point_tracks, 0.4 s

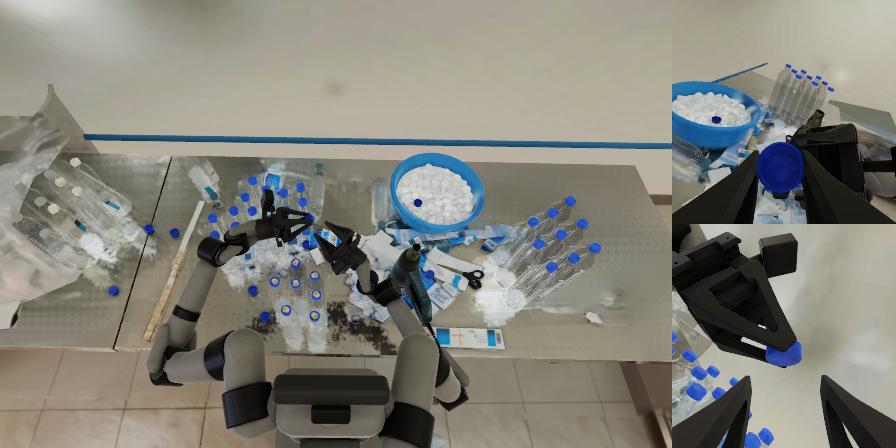R -35 18 1055, -75 -65 -9, 64 -68 -36, 45. L -77 -11 1048, 97 -21 13, 23 62 -75, 28. Camera 1229, 2 -51 -86
0: (356.3, 259.5, 1.066)
1: (315.3, 238.8, 1.067)
2: (330.4, 222.4, 1.043)
10: (262.1, 229.1, 1.032)
11: (308.6, 225.4, 1.030)
12: (305.4, 214.4, 1.066)

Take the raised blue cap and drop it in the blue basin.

0: (346.0, 252.4, 1.064)
1: (304.9, 231.5, 1.064)
2: (320.1, 214.9, 1.040)
10: (262.2, 229.1, 1.032)
11: (308.3, 224.0, 1.034)
12: (305.9, 215.5, 1.061)
